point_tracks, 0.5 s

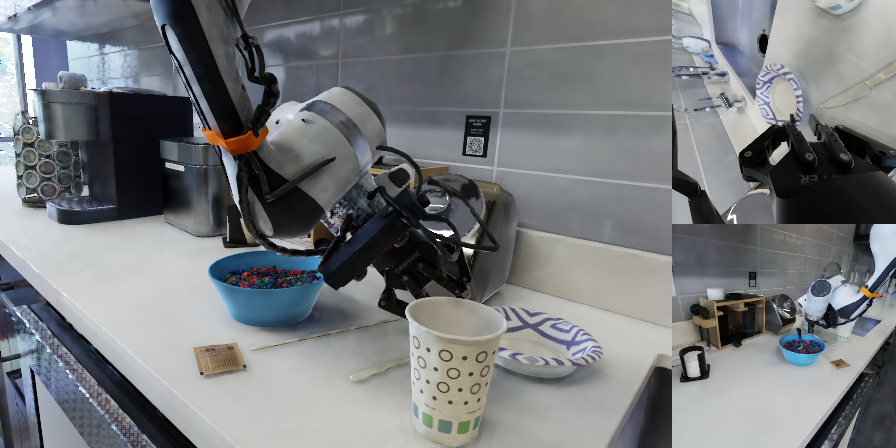R 161 119 585, 70 72 5, -69 65 30, 31. Camera 283, 3 -97 -23
0: (396.8, 250.2, 0.579)
1: (476.7, 304.8, 0.577)
2: (445.9, 328.3, 0.593)

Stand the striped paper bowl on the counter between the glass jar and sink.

0: (347.3, 185.6, 0.561)
1: (447.6, 226.9, 0.549)
2: (382.8, 282.5, 0.580)
